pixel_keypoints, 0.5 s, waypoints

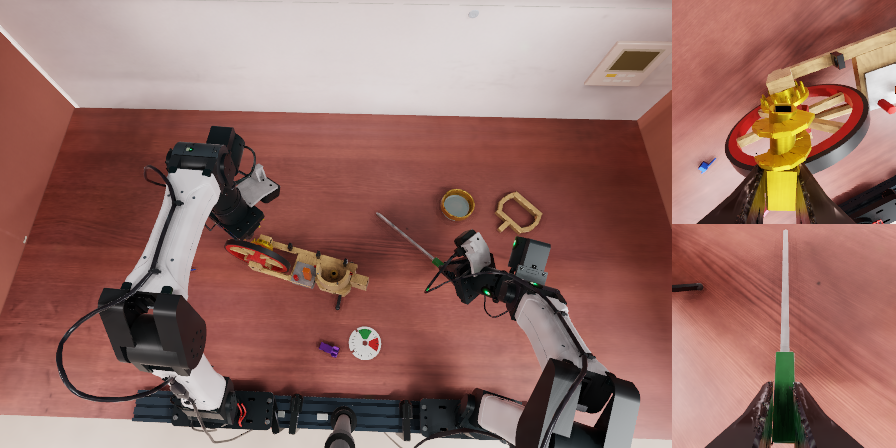R 241 95 879, -55 -17 82, 77 -48 41, 12. L -181 14 812, 9 43 90, 77 54 -33, 16. Camera 934, -1 -38 -93

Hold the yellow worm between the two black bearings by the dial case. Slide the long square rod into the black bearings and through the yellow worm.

R673596482614586469618576466 L413485454436535458432524455
